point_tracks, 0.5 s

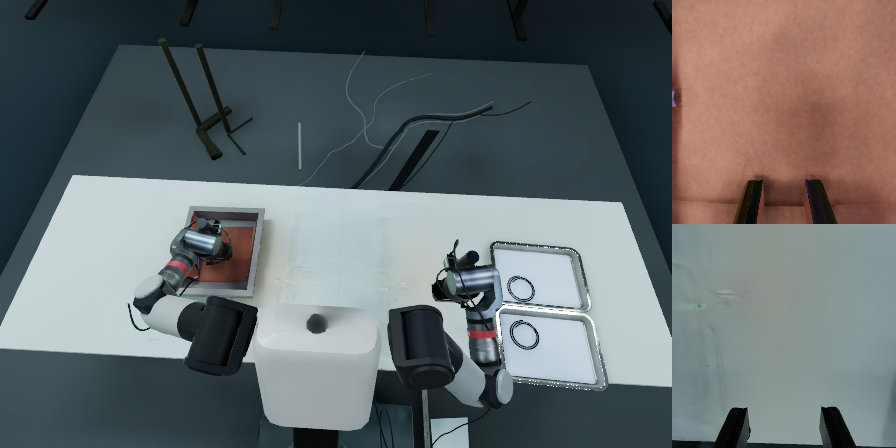R 356 232 1198, -3 35 94, 100 5 1, 45. L -446 123 1429, -1 28 96, 100 -3 2, 25. Camera 1343, 1 -47 -88
0: (457.7, 288.2, 1.086)
1: (435.3, 294.7, 1.198)
2: (455.3, 295.6, 1.199)
10: (211.4, 249.3, 1.314)
11: (226.9, 255.6, 1.429)
12: (215.3, 256.0, 1.428)

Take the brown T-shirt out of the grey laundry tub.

10: (211.7, 252.8, 1.308)
11: (227.2, 259.0, 1.424)
12: (215.5, 259.3, 1.423)
